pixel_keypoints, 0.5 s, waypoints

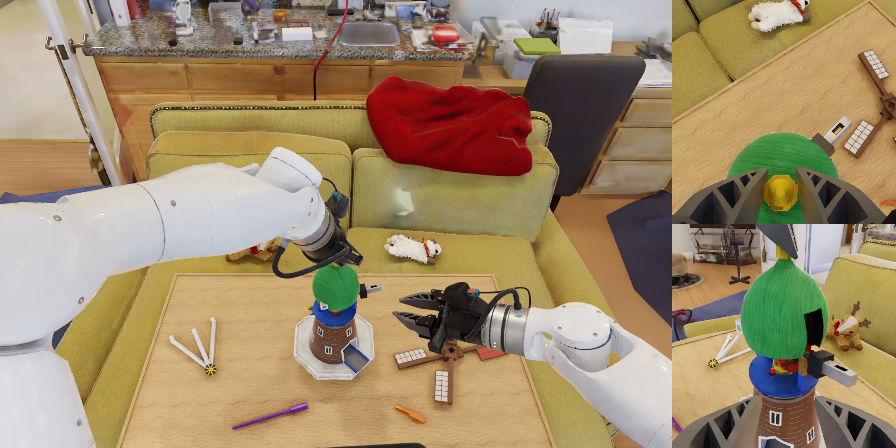R 128 164 836, -82 -7 56, 49 -58 65, 34. L 2 66 844, 27 37 89, 81 40 -42, 16. Camera 979, 2 -74 -68

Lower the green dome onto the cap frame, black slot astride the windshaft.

R631647500562646498574613502 L480523504505557507495551499
